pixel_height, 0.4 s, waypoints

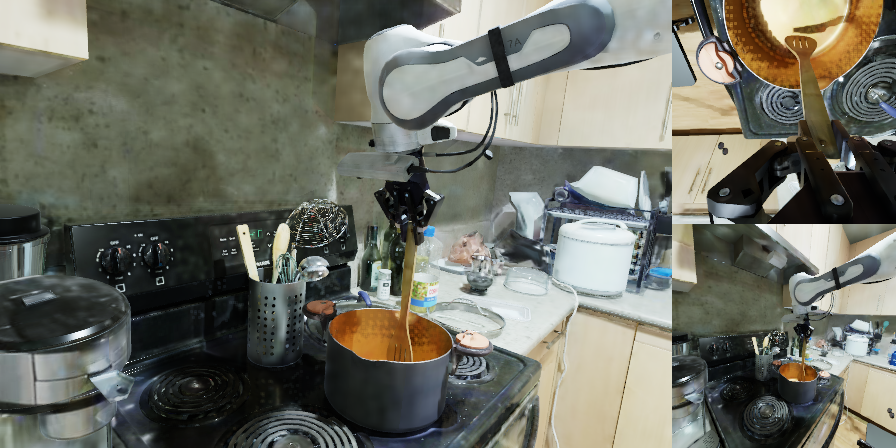R 149 140 723, 24 95 22, -70 1 71, 25. Camera 440, 1 17 99, 100 -6 0

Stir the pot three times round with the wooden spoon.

R367239295500497501475
